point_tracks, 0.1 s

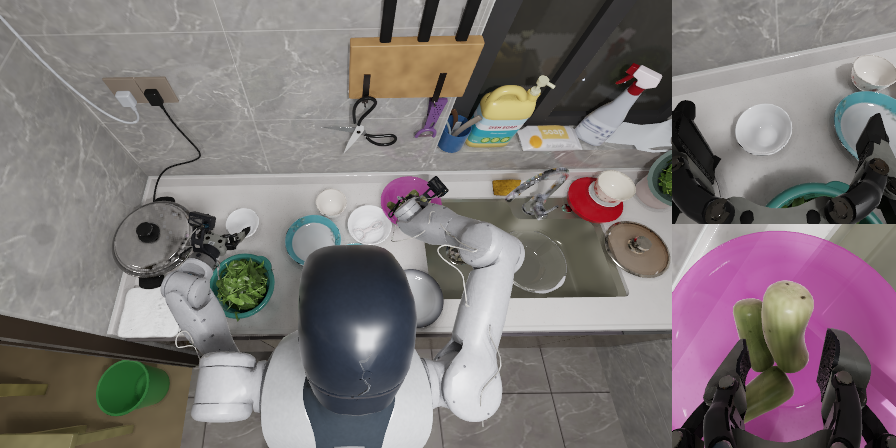R 311 -75 1273, 31 -24 92, 66 75 -2, 60. L -326 -6 1048, 26 -72 65, 96 22 -14, 121. Camera 1401, -1 -43 -90
0: (416.5, 210.4, 1.162)
1: (412.2, 195.9, 1.274)
2: (426.5, 212.1, 1.272)
10: (210.3, 252.1, 0.970)
11: (251.2, 227.2, 1.038)
12: (209.1, 217.0, 1.058)

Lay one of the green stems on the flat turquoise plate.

0: (417.0, 209.4, 1.182)
1: (413.1, 195.6, 1.293)
2: (426.6, 210.8, 1.291)
